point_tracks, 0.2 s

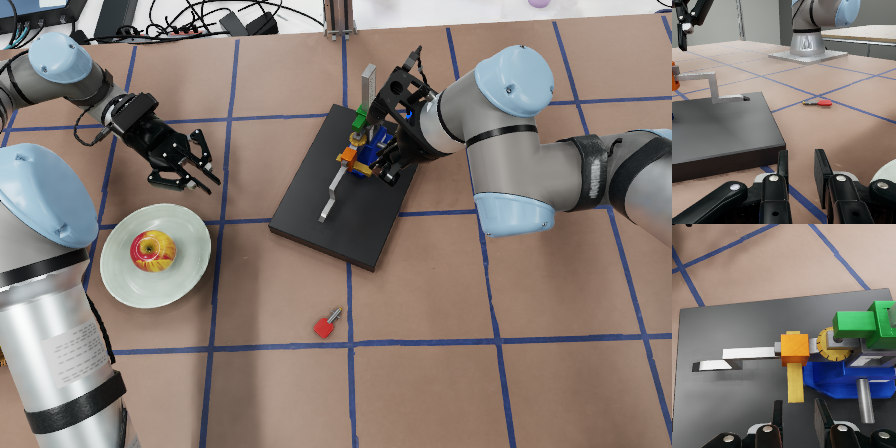R 73 -103 772, -38 14 91, 49 -80 33, 25. L -226 -72 840, 79 60 -12, -61 74 -27, 21. Camera 808, -5 -41 -91
0: (420.2, 138.6, 0.662)
1: (374.0, 171.8, 0.764)
2: (386.8, 150.8, 0.779)
10: (159.7, 144.4, 0.855)
11: (201.5, 191.9, 0.834)
12: (217.3, 175.2, 0.846)

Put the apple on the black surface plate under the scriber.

0: (420.2, 138.7, 0.662)
1: (373.9, 171.7, 0.764)
2: (386.7, 150.8, 0.779)
10: (147.9, 143.9, 0.854)
11: (189.0, 192.9, 0.836)
12: (205.1, 176.6, 0.847)
